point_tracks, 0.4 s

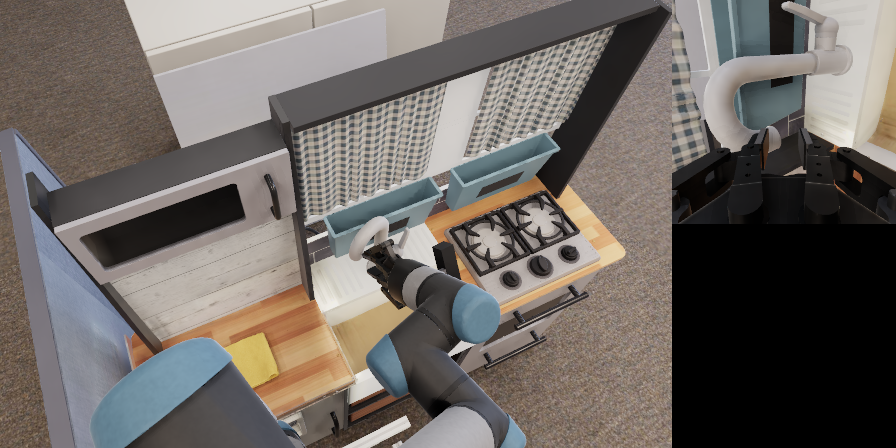R 70 75 967, -44 -18 88, 28 90 33, 28. Camera 1034, -1 -54 -84
0: (409.3, 282.0, 0.861)
1: (370.1, 252.6, 0.959)
2: (376.6, 275.0, 0.975)

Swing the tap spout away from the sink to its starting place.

0: (400.1, 280.1, 0.862)
1: (361.9, 250.9, 0.959)
2: (368.6, 273.3, 0.975)
